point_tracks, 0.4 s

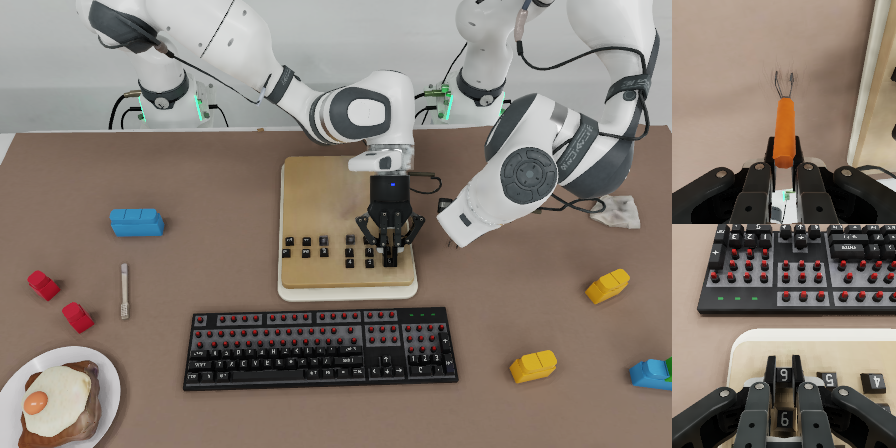R 103 69 971, 1 99 11, -100 1 -4, 16. L 246 -14 973, 2 13 99, -99 -14 4, 14. Camera 876, 2 -59 -81
0: (389.8, 197.2, 0.958)
1: (399.1, 259.8, 0.972)
2: (380.4, 260.2, 0.971)
10: (481.5, 206.1, 0.854)
11: (456.1, 215.3, 0.973)
12: (473.6, 217.8, 0.972)

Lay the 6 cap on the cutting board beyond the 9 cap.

0: (388.6, 196.5, 0.958)
1: (395.4, 259.1, 0.972)
2: (381.9, 259.4, 0.971)
10: (478.0, 217.5, 0.878)
11: (458.3, 224.9, 0.998)
12: (468.5, 226.4, 0.997)
